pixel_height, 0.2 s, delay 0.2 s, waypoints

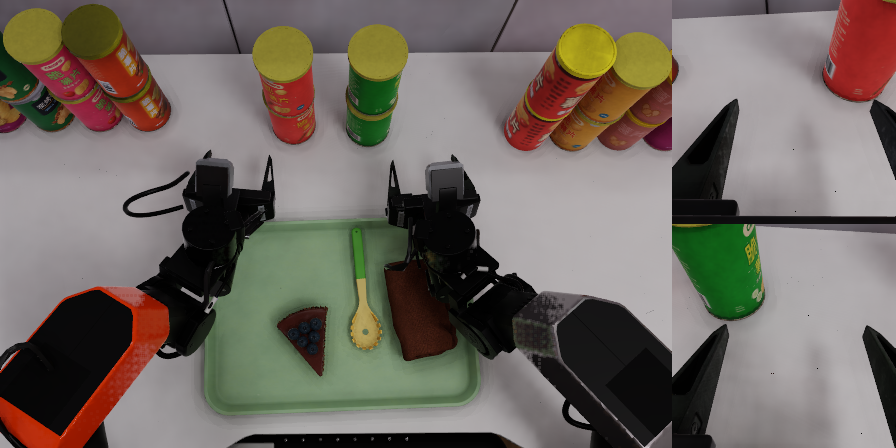R 122 778 267, -10 31 95, 100 0 10, 81. L -136 781 276, 8 31 95, 100 1 -9, 81. Camera 845, 0 97 24, 100 0 0

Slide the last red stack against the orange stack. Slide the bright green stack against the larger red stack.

R397164068501490500501 L263162068501511499501
